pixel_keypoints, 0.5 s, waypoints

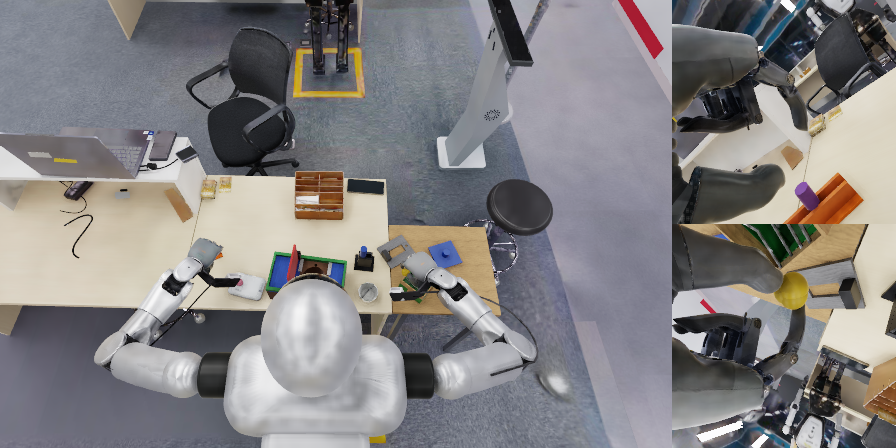R 248 170 1356, 1 31 95, -56 -78 26, 24, tips 44 129 100, 42 158 117, 15 109 55, -1 115 59, -24 114 57. L -424 116 1346, -26 12 96, -47 85 -24, 38, tips 43 -118 96, 45 -153 129, 17 -105 64, 1 -110 63, -23 -110 63. Camera 1402, 0 -48 -88

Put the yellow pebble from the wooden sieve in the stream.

R537546427531558438529550433t500499501i500500500l500500500 L378547500374562499385537501t500500499i500501500r500500500
